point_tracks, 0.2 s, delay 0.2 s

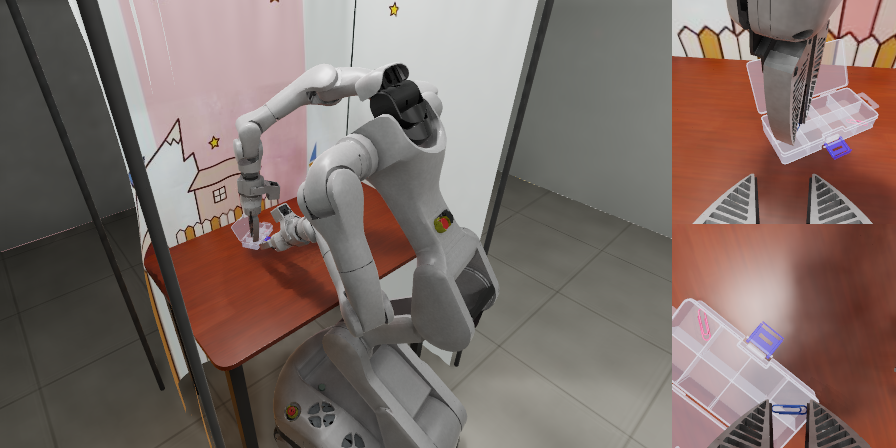R -292 42 1488, -6 83 56, 38 53 -76, 24. L -234 65 1420, -57 20 80, 70 -40 59, 37. Base. Camera 923, 0 -83 -56
0: (252.7, 207.3, 1.422)
1: (253.0, 232.4, 1.505)
2: (255.8, 239.3, 1.472)
10: (283.8, 237.0, 1.324)
11: (274.1, 239.5, 1.437)
12: (260.8, 246.7, 1.403)
base: (0.000, 0.000, 0.000)

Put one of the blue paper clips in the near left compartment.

0: (252.7, 208.4, 1.423)
1: (252.7, 232.2, 1.513)
2: (256.6, 241.4, 1.468)
10: (283.8, 237.0, 1.324)
11: (274.2, 239.4, 1.437)
12: (260.6, 246.8, 1.402)
